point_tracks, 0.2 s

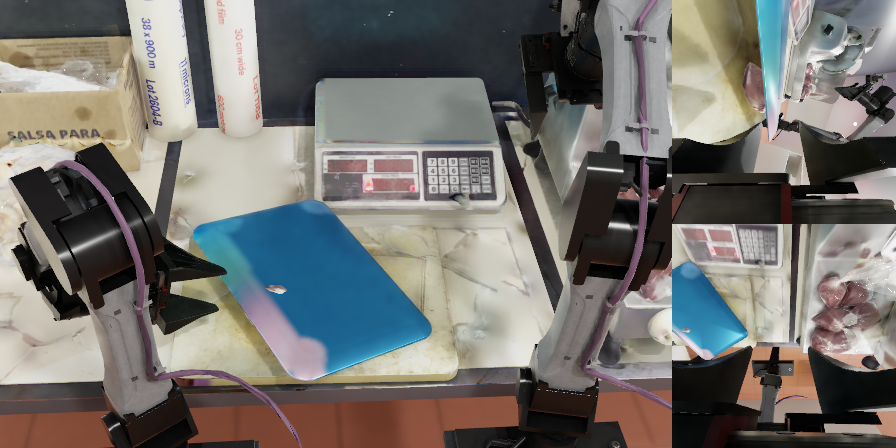R 290 -123 998, -1 34 94, 100 -3 3, 87. L -167 84 1065, 80 -13 59, 24 -83 -51, 59. Camera 889, 0 -74 -67
0: (600.8, 75.6, 0.885)
1: (526.7, 126.2, 0.996)
2: (612.1, 124.1, 0.999)
10: (124.0, 304.8, 0.994)
11: (215.1, 263.9, 1.045)
12: (205.8, 310.6, 1.085)

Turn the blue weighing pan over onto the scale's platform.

10: (124.0, 304.8, 0.994)
11: (215.0, 263.8, 1.045)
12: (205.8, 310.4, 1.084)
